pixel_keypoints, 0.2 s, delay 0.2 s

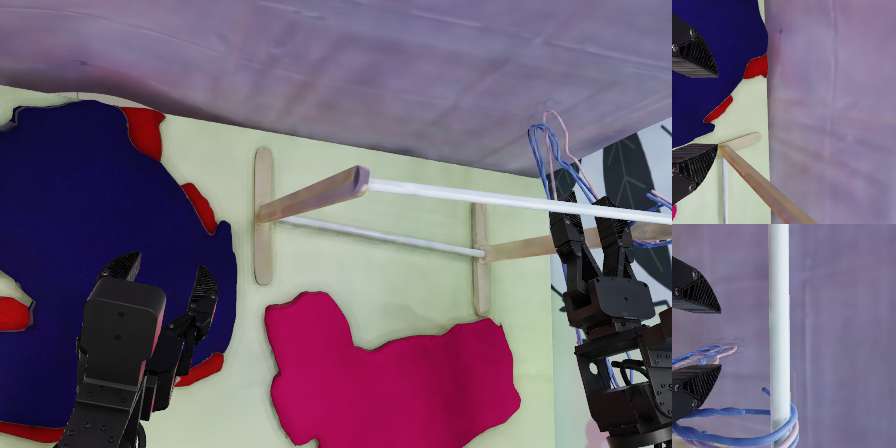R 316 -25 722, -3 -90 43, 94 12 31, 46. L -180 51 604, 0 -55 84, 96 23 16, 61. Camera 923, 34 -20 -92

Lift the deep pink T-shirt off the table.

R746621496698481491750486491 L319706578378614568333601589
